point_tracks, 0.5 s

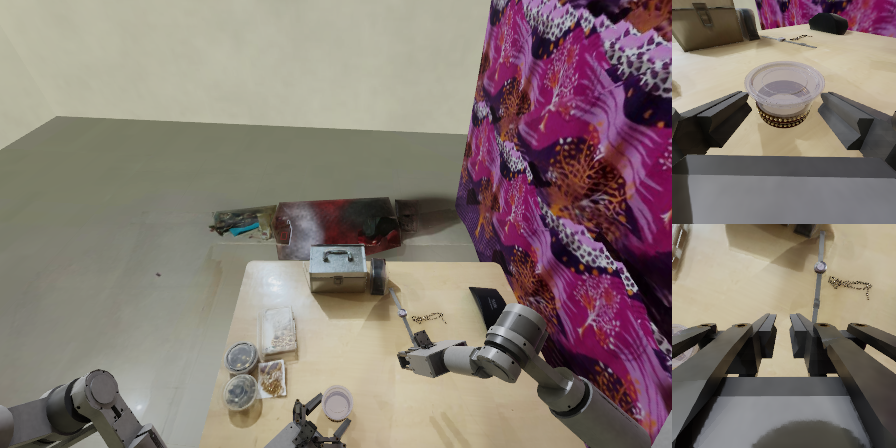R 180 322 790, -17 34 93, 94 -23 26, 15. L -5 451 778, 58 -16 80, 77 44 -47, 73. Base. Camera 886, 0 -73 -68
0: (430.4, 356.7, 0.678)
1: (402.5, 356.8, 0.785)
2: (415.1, 352.0, 0.794)
10: (301.1, 445.1, 0.682)
11: (349.1, 423.7, 0.756)
12: (319.6, 396.5, 0.799)
base: (0.000, 0.000, 0.000)

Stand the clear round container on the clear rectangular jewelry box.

0: (430.4, 356.7, 0.678)
1: (403.0, 356.6, 0.785)
2: (414.7, 352.1, 0.794)
10: (305.8, 437.8, 0.690)
11: (352.8, 416.8, 0.764)
12: (323.0, 390.5, 0.808)
